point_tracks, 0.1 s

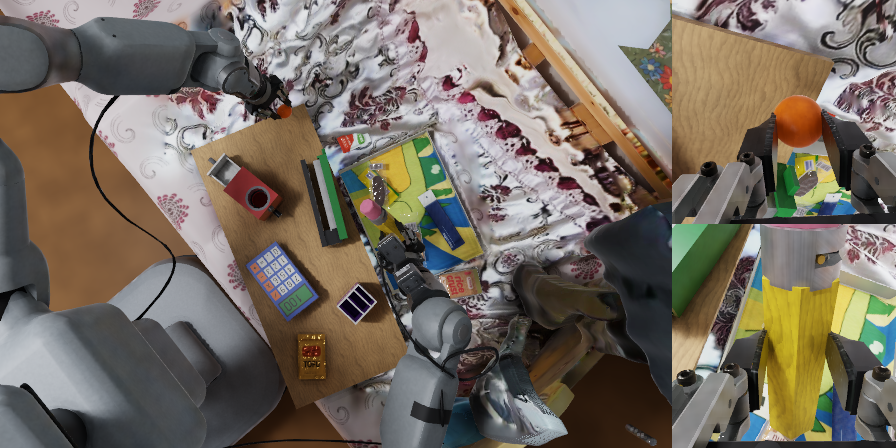R 116 6 1196, -19 -57 80, 76 -60 -24, 36. L -114 -250 1227, 32 13 94, 69 -71 -14, 27. Camera 1390, -1 -5 -100
0: (405.9, 261.5, 1.100)
1: (379.6, 234.6, 1.203)
2: (400.1, 219.1, 1.190)
10: (260.0, 92.4, 1.114)
11: (291.6, 103.5, 1.223)
12: (277.4, 119.1, 1.230)

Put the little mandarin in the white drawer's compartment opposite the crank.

0: (406.0, 261.5, 1.100)
1: (386.1, 229.7, 1.199)
2: (393.4, 224.1, 1.194)
10: (243.4, 95.3, 1.103)
11: (274.4, 107.4, 1.215)
12: (262.2, 121.0, 1.219)
